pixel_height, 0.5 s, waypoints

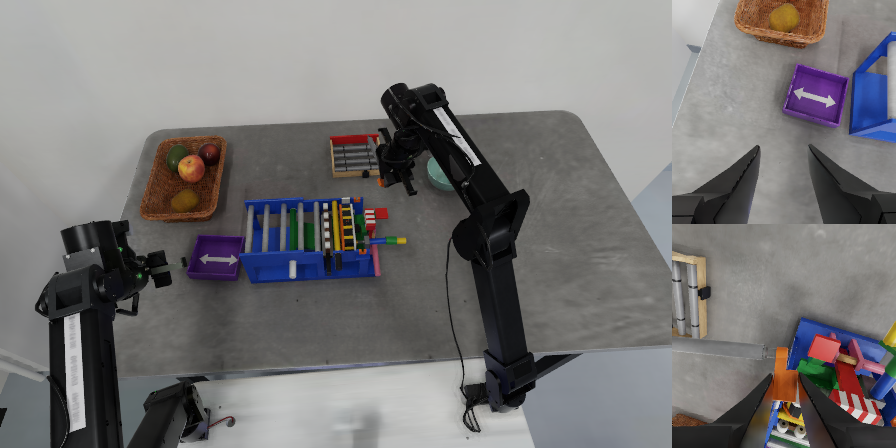R 103 684 591, -21 97 13, 29 19 -94, 19. L -355 640 338, -12 81 57, 97 -2 24, 35. Camera 865, -1 82 57, 100 1 0

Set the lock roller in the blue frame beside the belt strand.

R368187212489514541481 L150271226500500500499
